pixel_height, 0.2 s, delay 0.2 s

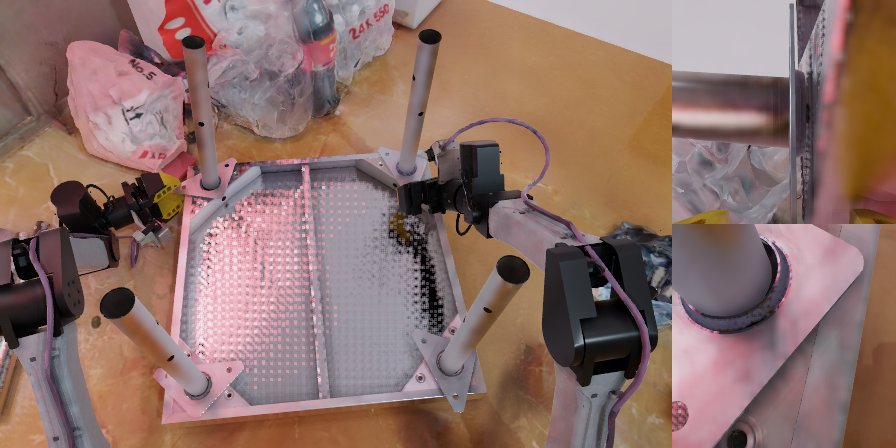R 181 752 571, -35 66 67, 92 13 36, 94. L -315 744 561, 88 0 48, 1 100 -1, 38. Camera 831, 0 84 54, 100 0 0

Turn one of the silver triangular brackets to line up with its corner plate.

R440190068499500498500 L177190084499497500501
